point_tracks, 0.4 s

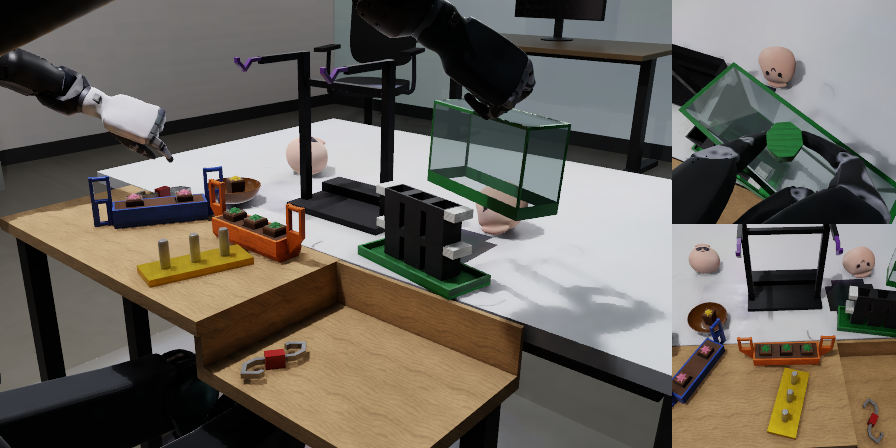R 210 -159 891, 25 46 85, 92 15 -36, 23, tips -4 95 168, -4 138 184, -15 93 120, -33 96 122, -55 97 119. L -337 -128 1328, 31 58 75, 86 17 -48, 34, tips -1 109 159, -1 165 168, 8 104 106, 27 105 107, 46 109 110. Camera 418, -1 -94 -34
0: (494.4, 35.6, 0.789)
1: (483.1, 98.6, 0.899)
2: (517.0, 101.5, 0.883)
3: (-0.004, 0.095, 0.168)
4: (-0.004, 0.138, 0.184)
5: (-0.015, 0.093, 0.120)
6: (-0.033, 0.096, 0.122)
7: (-0.055, 0.097, 0.119)
10: (126.4, 113.3, 1.238)
11: (170.5, 158.9, 1.315)
12: (149.5, 155.6, 1.341)
13: (-0.001, 0.109, 0.159)
14: (-0.001, 0.165, 0.168)
15: (0.008, 0.104, 0.106)
16: (0.027, 0.105, 0.107)
17: (0.046, 0.109, 0.110)

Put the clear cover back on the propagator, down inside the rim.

0: (447.0, 26.0, 0.814)
1: (446.4, 87.8, 0.921)
2: (461.6, 88.5, 0.916)
4: (-0.004, 0.137, 0.184)
10: (126.4, 113.2, 1.238)
11: (170.5, 158.9, 1.315)
12: (149.5, 155.5, 1.341)
14: (-0.001, 0.166, 0.168)
